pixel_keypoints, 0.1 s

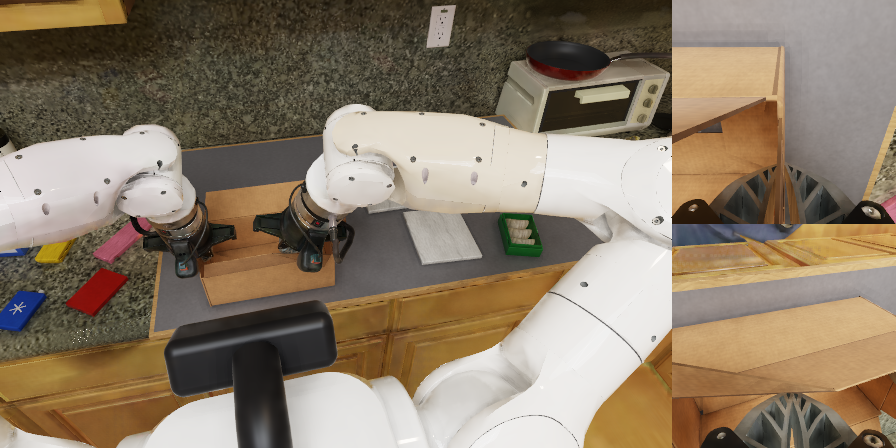R -85 38 733, -38 43 82, -92 -12 -37, 0. L -248 61 795, -8 45 89, -98 14 -15, 3. Camera 735, 0 -72 -69

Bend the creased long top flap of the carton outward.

R477506482458551484447550484 L352507500362550500371548499
